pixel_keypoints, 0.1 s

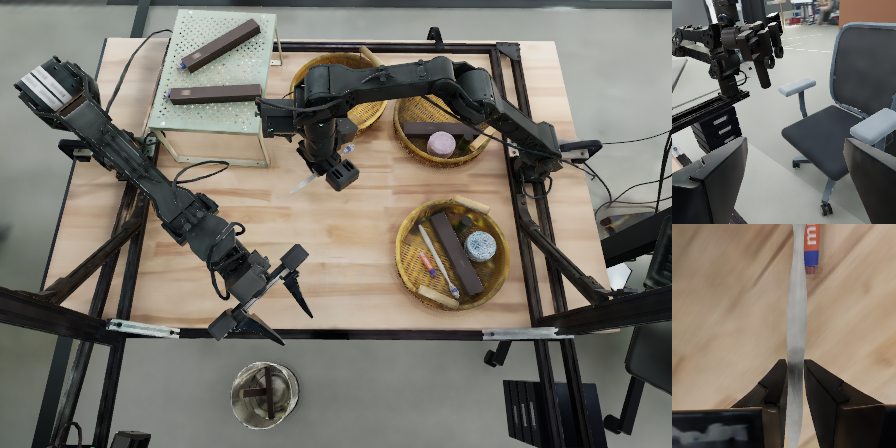R -41 -114 859, -8 43 90, 64 71 -28, 9. L -66 159 623, 69 72 -5, -72 68 -14, 55. Camera 854, 0 -34 -94

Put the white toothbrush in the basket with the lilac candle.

R485359501481408500487416503 L406569500439679499476624500
